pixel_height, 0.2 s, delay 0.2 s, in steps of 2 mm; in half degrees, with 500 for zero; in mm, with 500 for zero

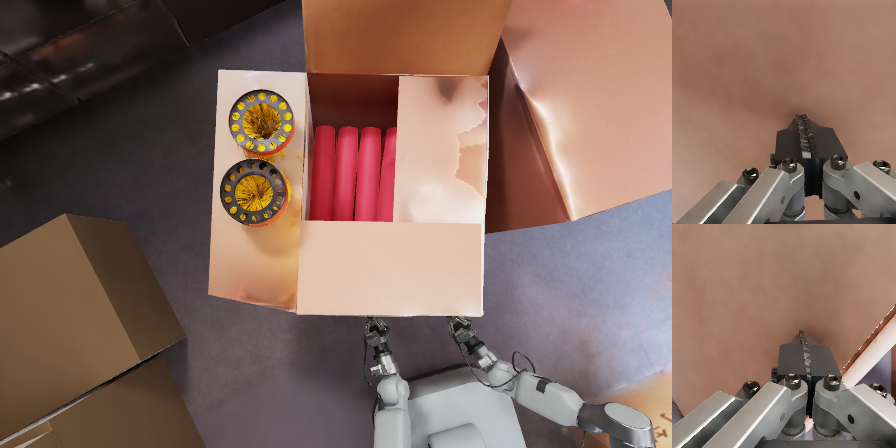R 390 1380 -187, -54 33 78, 70 -34 63, 0. L 121 1367 -184, -22 37 90, 83 -41 38, 0. Camera 1794, 0 100 8, 100 0 0

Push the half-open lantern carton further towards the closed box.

R441307205499499500500 L368307208498499500500
